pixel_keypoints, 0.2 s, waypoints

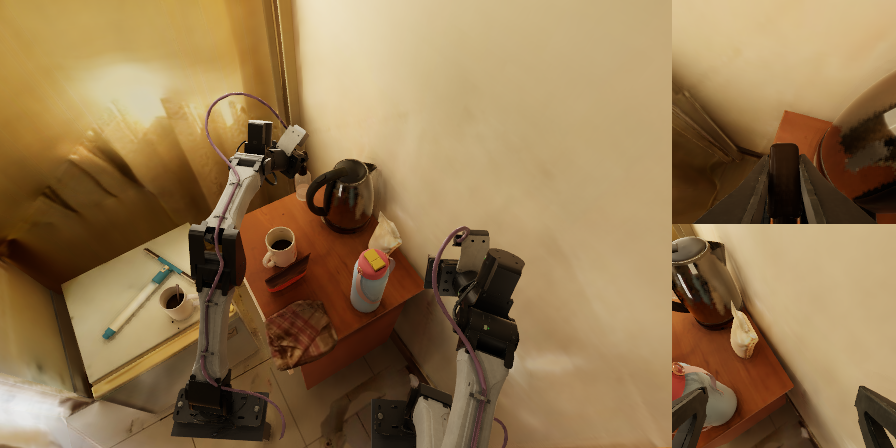R 246 76 777, 0 -38 92, 100 4 2, 90. L -97 -190 1067, 57 -20 80, 74 56 -38, 15. Camera 1000, 2 -54 -84

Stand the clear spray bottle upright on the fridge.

R636601500 L434400484468397486462391481
